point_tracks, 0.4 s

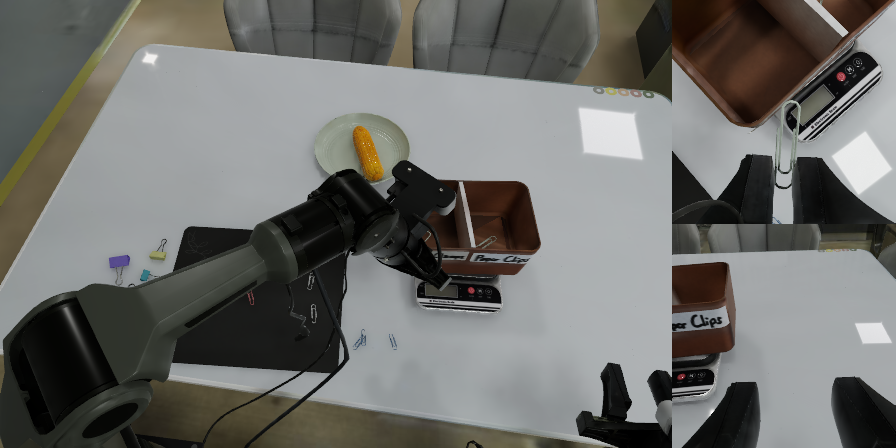R 352 184 540, 16 -63 76, 99 12 -11, 36. L 97 39 631, 36 23 90, 66 62 -43, 8. Camera 733, 0 -53 -85
0: (677.8, 490.3, 0.448)
1: (611.5, 377.3, 0.543)
2: (661.9, 384.9, 0.537)
10: (383.3, 233.9, 0.522)
11: (414.7, 259.2, 0.625)
12: (399.8, 246.0, 0.637)

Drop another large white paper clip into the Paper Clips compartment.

0: (677.8, 490.3, 0.448)
1: (611.4, 377.3, 0.543)
2: (661.9, 384.9, 0.537)
10: (475.0, 231.5, 0.513)
11: (513.9, 238.9, 0.604)
12: (500.3, 226.0, 0.614)
